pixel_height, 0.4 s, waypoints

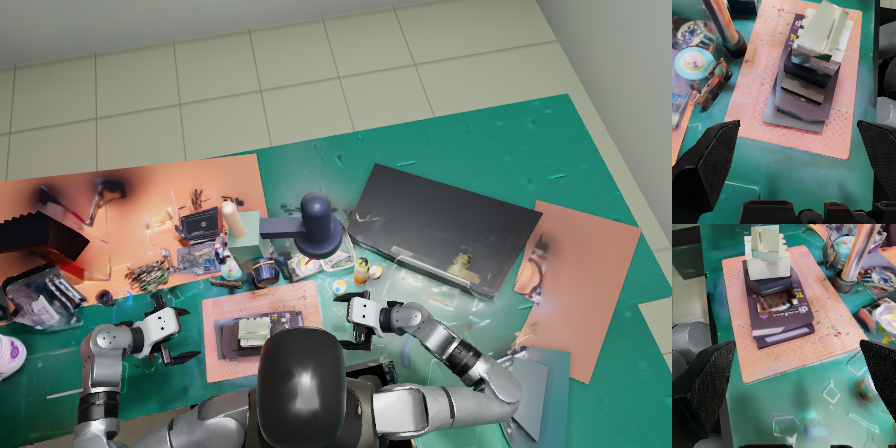R 5 949 199, -88 47 9, 11 1 99, 82. L -284 931 172, 64 72 25, 38 -2 -93, 81. Camera 1066, 1 91 40, 100 -1 0

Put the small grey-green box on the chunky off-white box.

done
